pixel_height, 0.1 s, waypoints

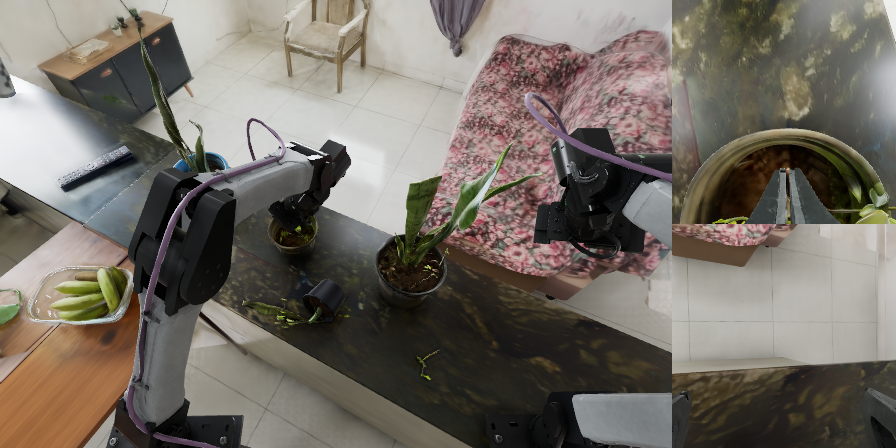R 437 492 333, 53 82 23, 81 -41 -41, 89. L -114 601 466, -41 85 33, 65 1 76, 2. Camera 692, 0 80 59, 100 0 0

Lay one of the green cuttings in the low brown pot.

R584238200500500500501 L286216091500499499499
